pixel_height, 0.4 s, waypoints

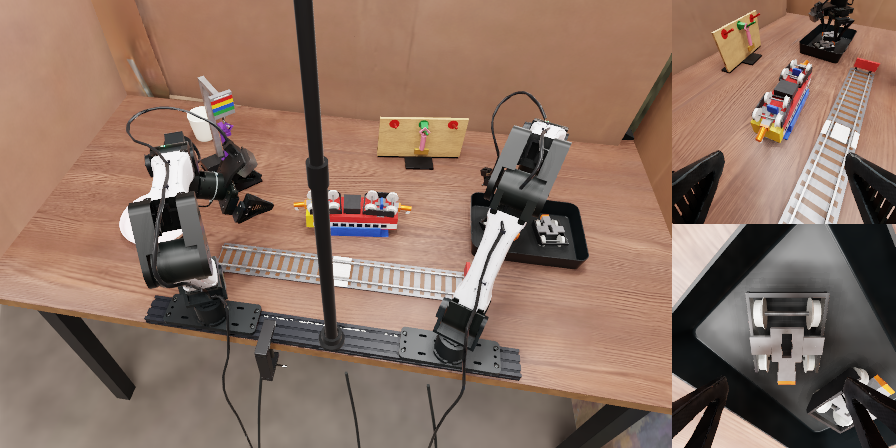R 423 845 756, 1 100 0, 76 -1 65, 84. L -160 725 727, 83 46 32, 36 1 -93, 89. Camera 919, 0 75 66, 100 0 0

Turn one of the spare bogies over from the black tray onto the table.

R507231026501500502501 L262191194500500500499
